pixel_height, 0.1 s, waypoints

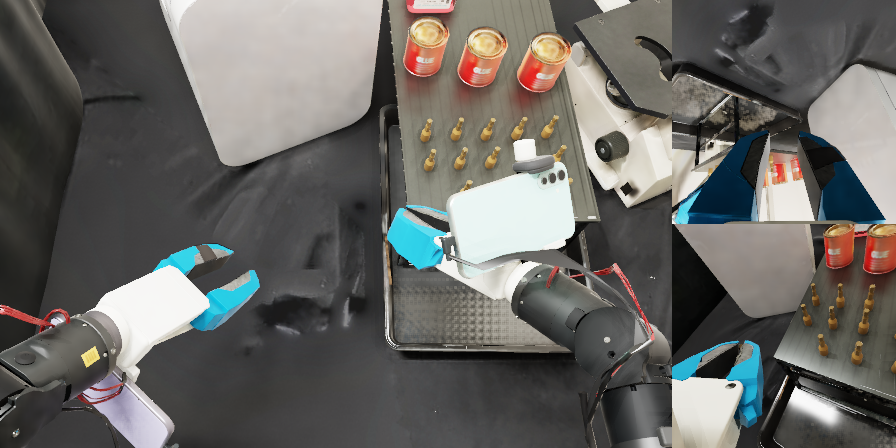R 95 662 295, -48 57 67, 88 33 35, 5. L -105 653 226, 40 71 58, -73 -14 67, 26. Camera 886, 1 92 40, 100 -2 0

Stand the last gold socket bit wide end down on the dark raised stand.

R432197231509510485495 L211265235502497504499
